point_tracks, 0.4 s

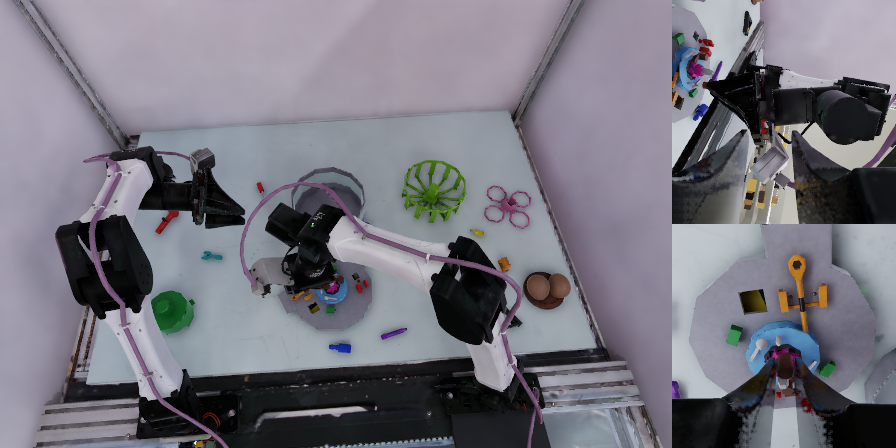R -45 128 886, -26 55 79, -37 -81 45, 10. L -199 -21 837, 98 3 21, 20 -52 -83, 29. Camera 923, -1 -49 -87
0: (328.9, 255.9, 0.791)
1: (317.7, 289.5, 0.879)
2: (312.8, 277.3, 0.893)
10: (175.5, 211.5, 0.811)
11: (238.1, 206.9, 0.817)
12: (238.1, 219.9, 0.858)

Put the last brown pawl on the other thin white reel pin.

0: (328.3, 259.7, 0.798)
1: (317.5, 291.0, 0.888)
2: (314.1, 282.9, 0.897)
10: (175.5, 211.4, 0.812)
11: (238.0, 206.6, 0.817)
12: (238.1, 220.0, 0.858)
